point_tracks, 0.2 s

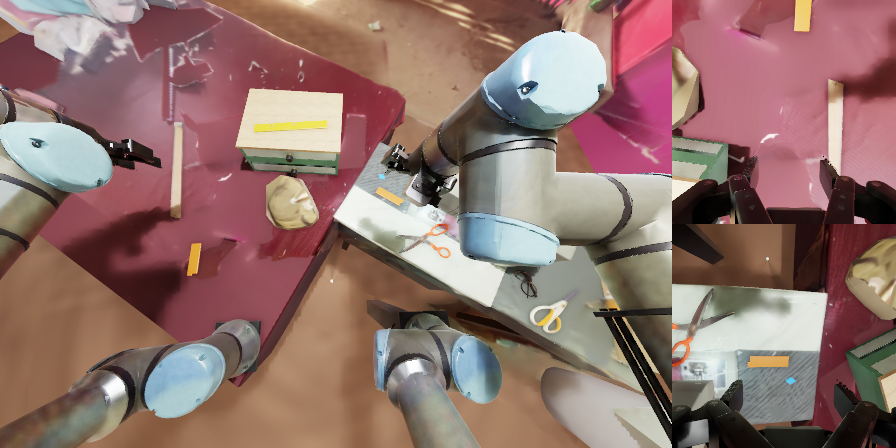R 167 -107 467, -4 3 100, -86 -50 -2, 87. L -488 -153 476, -2 1 100, -100 9 -2, 62. Camera 680, 2 -30 -95
0: (429.2, 163.8, 0.347)
1: (421.9, 191.7, 0.468)
2: (384.9, 169.8, 0.466)
10: (79.8, 142.5, 0.356)
11: (127.1, 165.0, 0.475)
12: (160.0, 162.2, 0.477)

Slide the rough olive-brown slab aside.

0: (391.7, 167.3, 0.393)
1: (392.5, 197.4, 0.511)
2: (362.2, 172.3, 0.515)
10: (99.1, 142.5, 0.414)
11: (136.3, 165.8, 0.532)
12: (166.0, 162.7, 0.535)
